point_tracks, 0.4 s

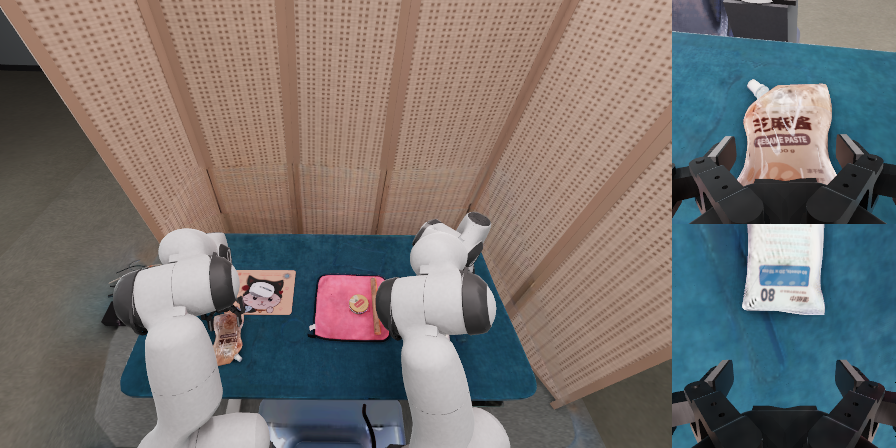R 421 207 1158, -3 68 73, -96 -22 16, 85. L -389 361 1076, 12 99 4, -98 12 -14, 85. Camera 1098, 2 -68 -73
0: (457.1, 259.8, 1.070)
1: (461.1, 282.1, 1.150)
2: (432.9, 275.2, 1.167)
10: (221.1, 293.1, 1.071)
11: (210.1, 329.1, 1.068)
12: (240.8, 324.1, 1.083)

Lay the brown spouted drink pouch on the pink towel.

0: (457.1, 259.8, 1.070)
1: (461.1, 282.1, 1.150)
2: (432.9, 275.2, 1.166)
10: (221.8, 298.5, 1.075)
11: (210.7, 334.4, 1.072)
12: (241.4, 329.4, 1.087)
